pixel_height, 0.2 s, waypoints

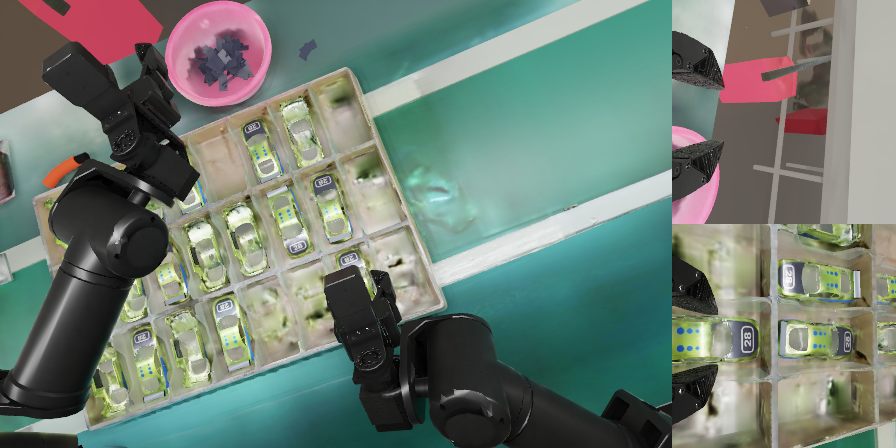R -47 692 -21, -18 87 47, 94 0 35, 51. L -387 529 314, -49 38 78, 85 0 53, 49. Camera 727, -12 99 11, 99 12 0

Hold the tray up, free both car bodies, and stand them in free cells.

R357281035500500500512 L123059199500501500501
